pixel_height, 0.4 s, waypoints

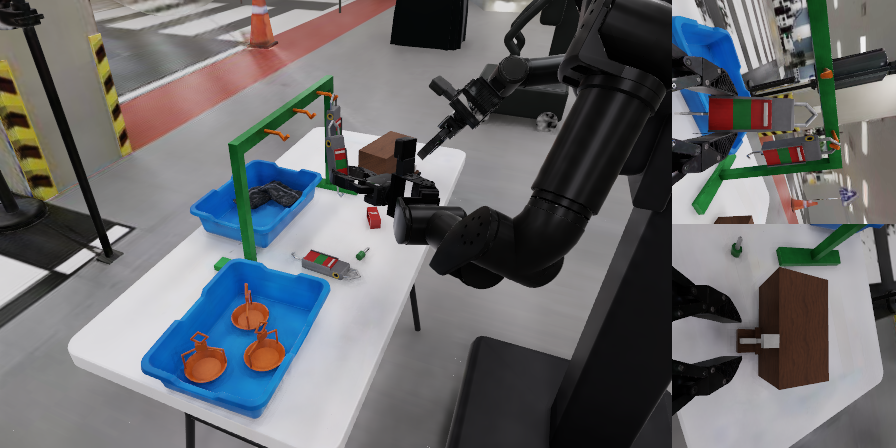R 269 624 1292, -46 82 34, 59 0 80, 43. L 12 538 1003, -68 7 73, 73 17 67, 44. Camera 721, 0 57 83, 100 0 0

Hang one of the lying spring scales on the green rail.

R426152097500500500499 L331163208528483512486
